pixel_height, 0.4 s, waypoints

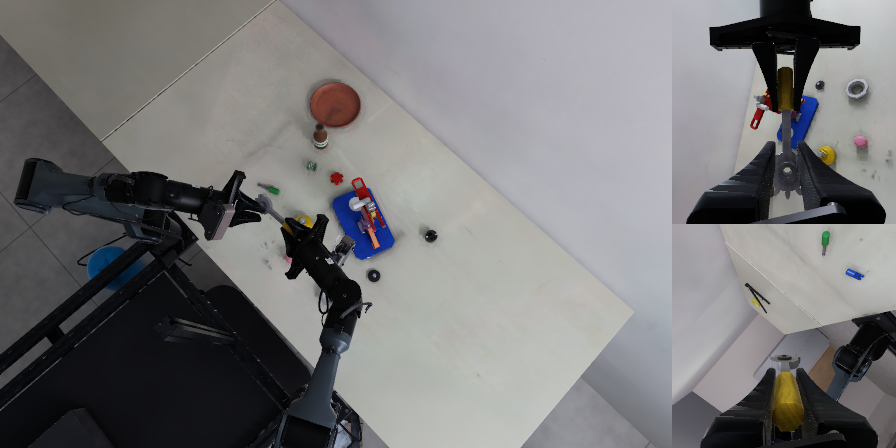R -102 1041 283, -56 36 75, -46 62 -64, 18. L -172 1015 308, 81 58 -2, -46 63 -63, 20. Camera 1337, 0 96 27, 100 0 0

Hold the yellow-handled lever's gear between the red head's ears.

R295230292501501495482 L256212324500500500501
